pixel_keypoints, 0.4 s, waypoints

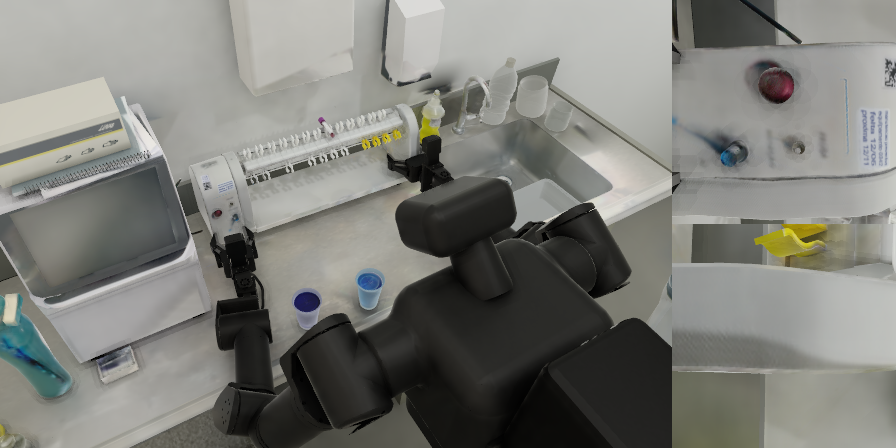R 194 -217 1585, -44 -58 68, 90 -32 30, 95. L -272 27 1378, -32 -66 68, 95 -24 22, 67. Camera 1100, 0 -68 -73

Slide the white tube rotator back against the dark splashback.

R583410506545389505575373505 L405565500411511499381521501
